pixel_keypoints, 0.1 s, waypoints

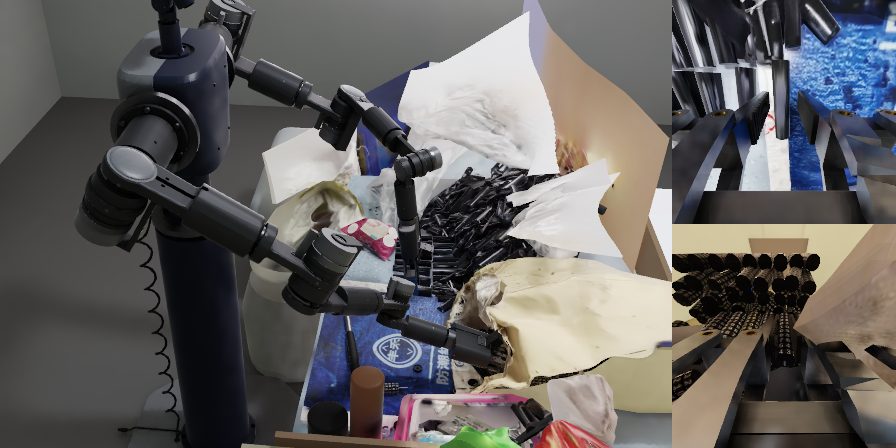R 430 308 1711, 95 31 9, -10 56 -82, 13. L 197 154 1982, 13 83 54, -18 55 -81, 33. Camera 1273, 0 -83 -56

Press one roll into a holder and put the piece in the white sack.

R638686501688704499690717502 L574533500577600502579582498
